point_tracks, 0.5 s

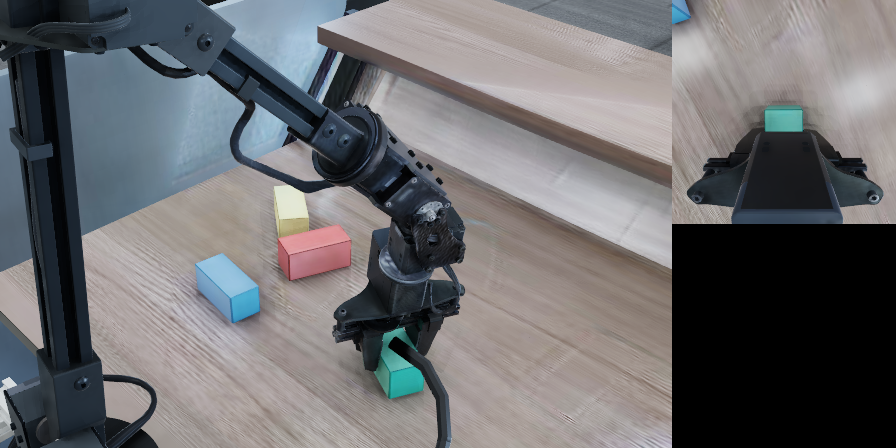R 44 95 700, -7 71 70, 94 -19 28, 29. Camera 495, 0 -83 -56
0: (411.4, 238.3, 0.616)
1: (362.8, 353.1, 0.693)
2: (421.0, 339.1, 0.707)

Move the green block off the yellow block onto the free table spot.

0: (412.8, 236.3, 0.613)
1: (350.8, 355.1, 0.688)
2: (435.9, 334.3, 0.707)
